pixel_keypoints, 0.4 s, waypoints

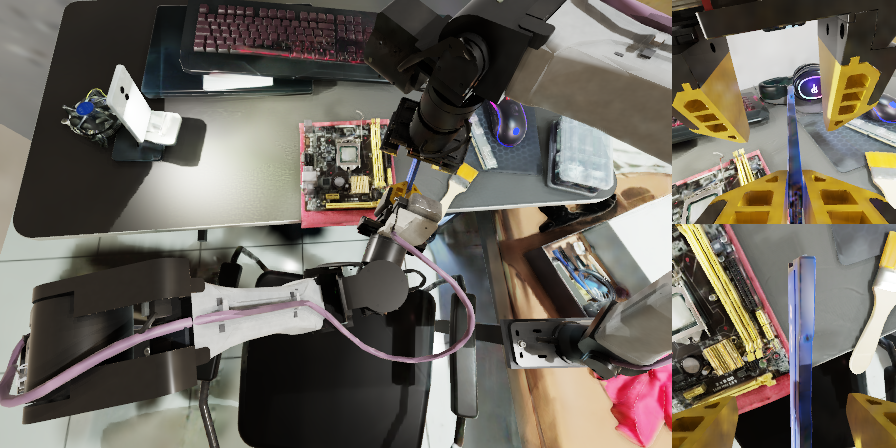R 127 -108 467, 4 15 99, 93 34 -9, 57. L 110 -53 463, 36 -89 26, 92 38 3, 7. Camera 552, 0 -28 -96

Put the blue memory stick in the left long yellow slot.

R604338496556385497605409496 L546557487577451483565446489
